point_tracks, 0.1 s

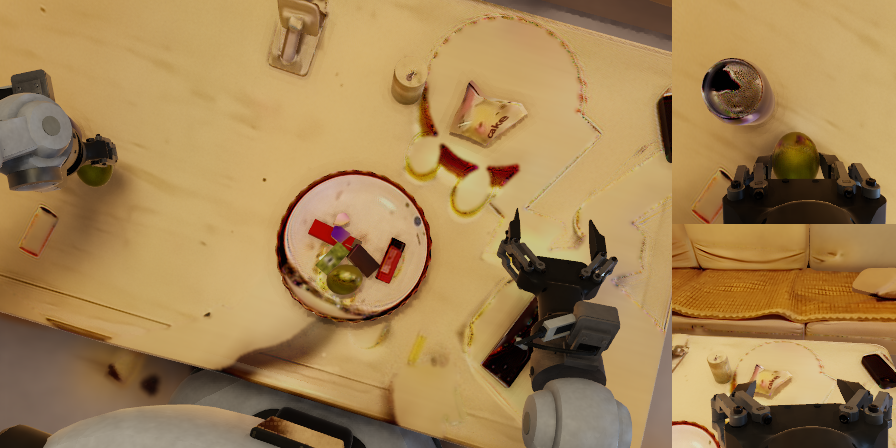R 267 -8 1026, 12 -71 69, 99 16 -1, 90. L -357 -89 1227, -3 2 100, 98 -21 3, 51. Camera 1266, 0 -18 -98
0: (559.7, 292.8, 0.944)
1: (509.3, 210.4, 1.027)
2: (597.9, 224.6, 1.026)
10: (69.2, 154.4, 1.107)
11: (116.9, 158.2, 1.228)
12: (68.8, 168.4, 1.226)

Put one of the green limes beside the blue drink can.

10: (55.3, 158.4, 1.136)
11: (89.2, 164.8, 1.256)
12: (69.0, 169.4, 1.255)
